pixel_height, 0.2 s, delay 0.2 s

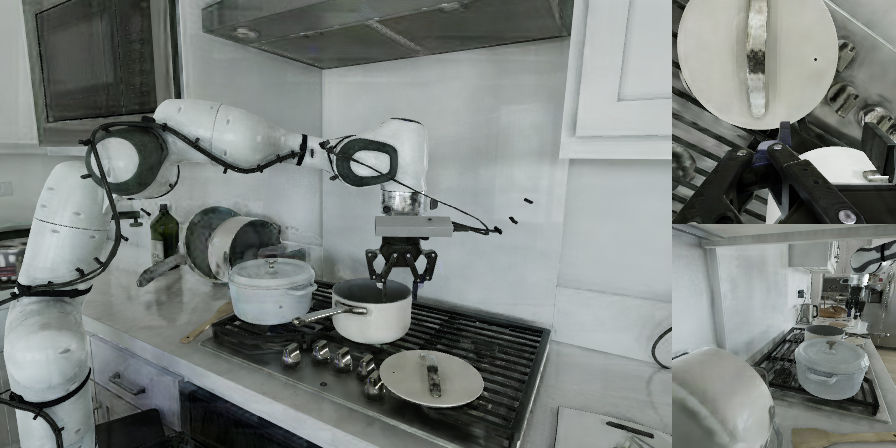R 130 282 778, 1 100 1, -100 1 4, 55. Camera 489, 0 17 99, 100 0 0

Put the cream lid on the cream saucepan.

R422311182500498501499
